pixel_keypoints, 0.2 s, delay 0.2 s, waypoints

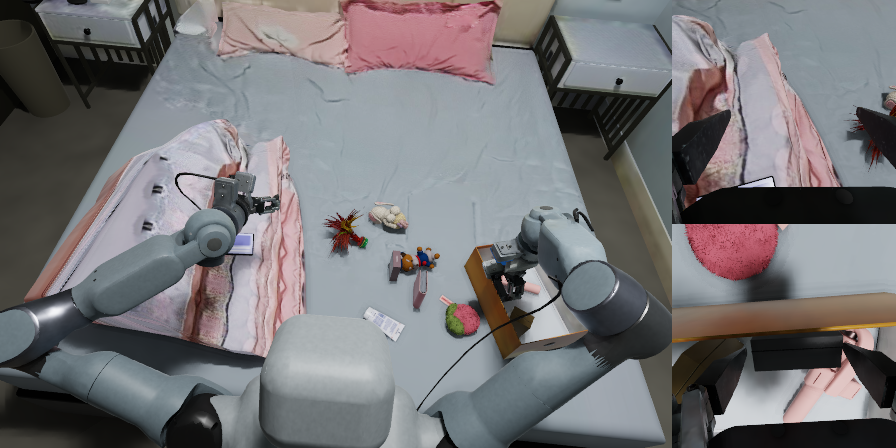R 453 177 1153, -2 56 83, -18 -82 55, 86. L -197 -83 1056, 14 -35 93, 98 18 -8, 101. Camera 1115, 2 -56 -83

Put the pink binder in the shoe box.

R681547447672596461657560445
